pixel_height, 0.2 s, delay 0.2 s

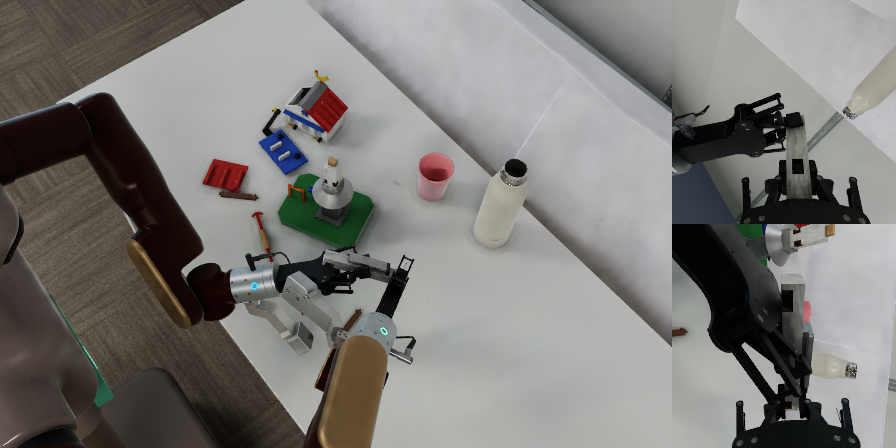R 99 1030 478, 30 52 80, 28 -85 45, 14. L 41 1017 495, 96 -27 5, 8 47 88, 24. Camera 1218, 0 87 49, 100 0 0

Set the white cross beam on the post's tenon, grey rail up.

R399280188500500500486 L362268202501501500513
